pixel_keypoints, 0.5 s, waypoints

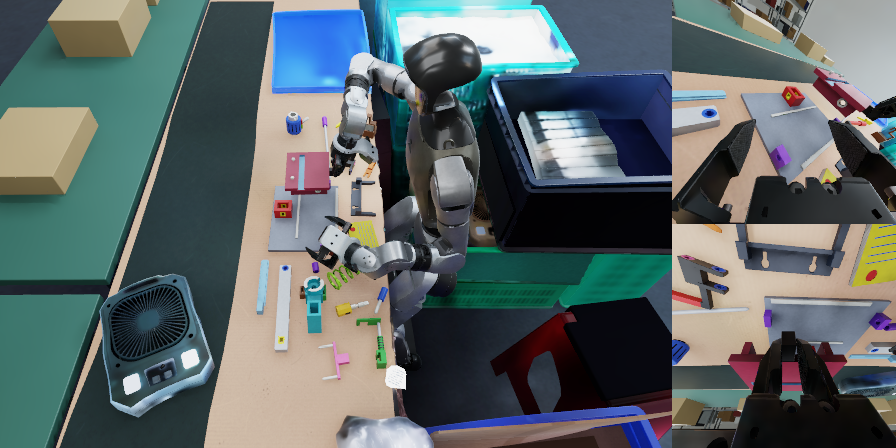R -1 -139 1173, -25 60 76, 2 79 -62, 14. L -43 21 1080, -71 -37 60, 53 -84 10, 82. Camera 948, 0 -61 -79

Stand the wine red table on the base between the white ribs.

R517390501505434498505443505 L518540501493483501470536501
